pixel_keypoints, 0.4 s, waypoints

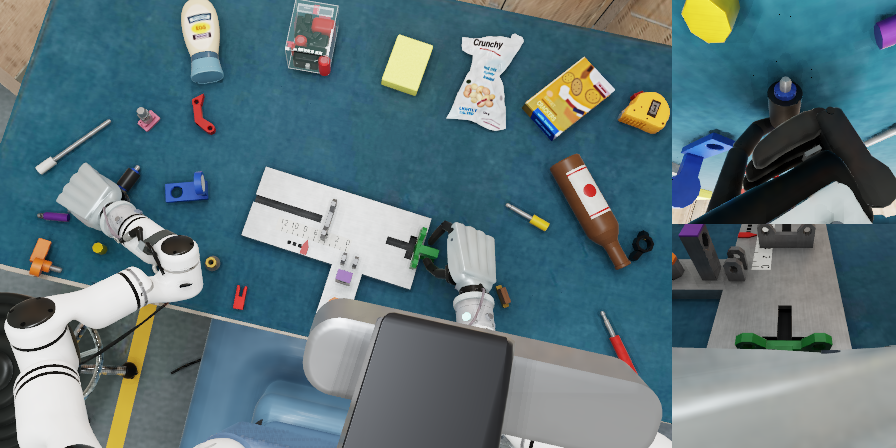R 165 49 1106, -73 -9 67, 29 -94 20, 23, tips -30 82 134, -35 120 133, -30 80 72, -46 83 67, -64 89 60. L -397 -56 1145, 26 -25 93, -85 -52 10, 14, tips 33 84 132, 38 115 130, 32 81 71, 49 85 65, 65 90 57. Camera 1125, 0 -19 -98

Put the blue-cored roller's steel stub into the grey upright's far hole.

R654554500590561500596522501t500501500i500500500 L240474488277447489287456490
